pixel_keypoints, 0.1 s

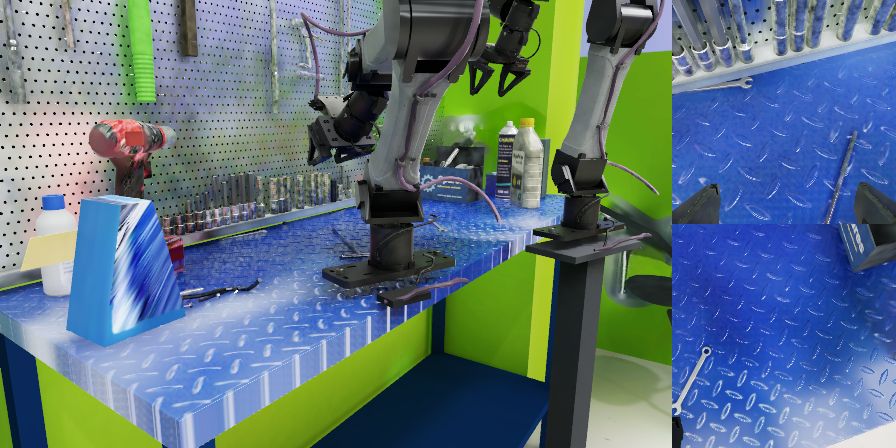R 352 -308 1170, -26 79 56, 84 -10 53, 90. L -19 -123 953, -45 48 75, 81 -14 58, 56. Camera 241, -1 -98 -21

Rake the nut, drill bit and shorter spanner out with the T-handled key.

L539385528514413528489423535
